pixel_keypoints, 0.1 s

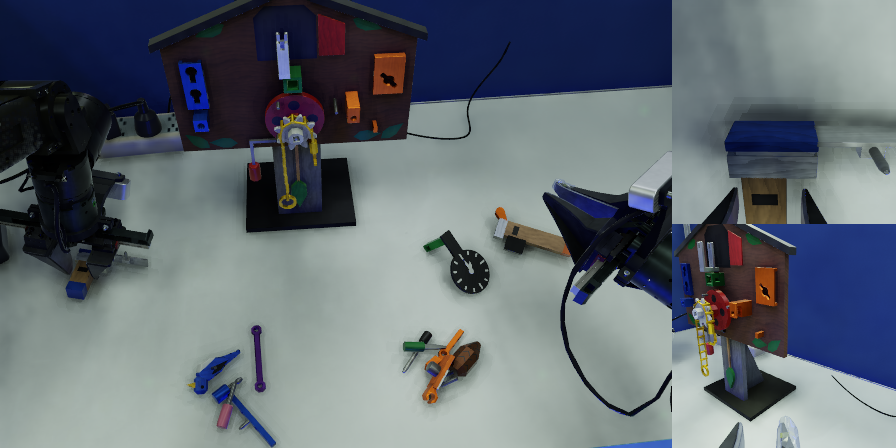R 224 -26 610, -70 -58 42, 71 -52 47, 16. L -311 57 747, -17 66 73, 98 17 7, 30. Camera 618, 0 -68 -73

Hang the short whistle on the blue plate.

R832571499713473501730450498 L234474508272578507227567506
